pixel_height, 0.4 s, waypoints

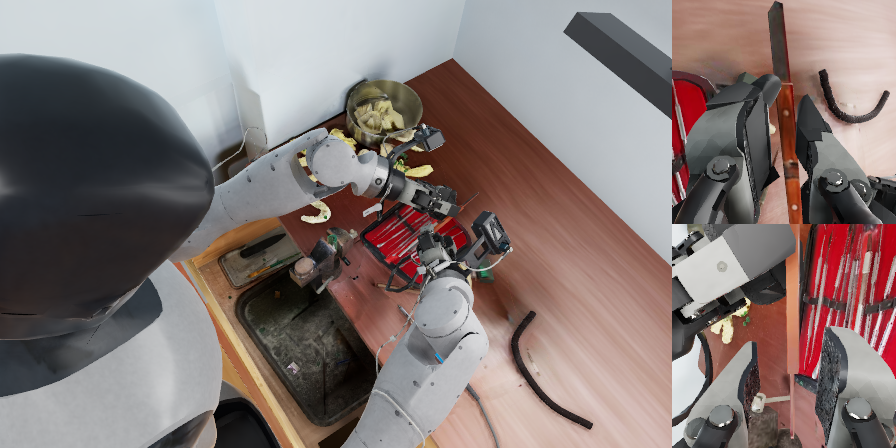R 171 860 486, 3 45 89, 54 74 -39, 30. L 208 845 532, 90 41 -14, 20 -67 -72, 7. Camera 994, 0 86 51, 100 0 0

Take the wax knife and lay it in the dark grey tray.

R431233129500500500494 L452209149500500500493
